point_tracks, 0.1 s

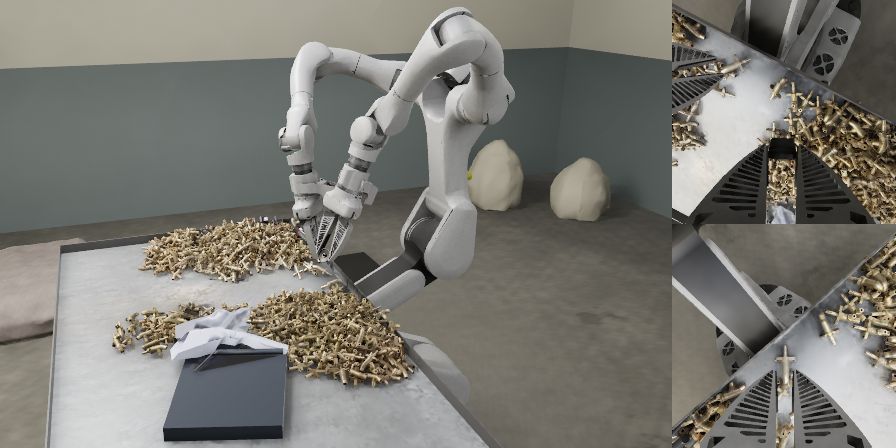R -52 82 1920, 16 95 28, -37 32 -87, 20. L -25 74 1749, -34 91 25, 69 42 -59, 36. Camera 804, 0 -94 -34
0: (311.0, 212.7, 1.887)
1: (320.8, 249.9, 1.938)
2: (315.4, 254.8, 1.903)
10: (342.1, 210.4, 1.719)
11: (333.8, 256.8, 1.732)
12: (319.3, 247.4, 1.765)

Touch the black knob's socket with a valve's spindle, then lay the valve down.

0: (311.6, 218.7, 1.892)
1: (321.3, 255.7, 1.942)
2: (315.9, 260.7, 1.907)
10: (342.1, 210.4, 1.719)
11: (329.1, 253.7, 1.743)
12: (323.9, 250.3, 1.755)
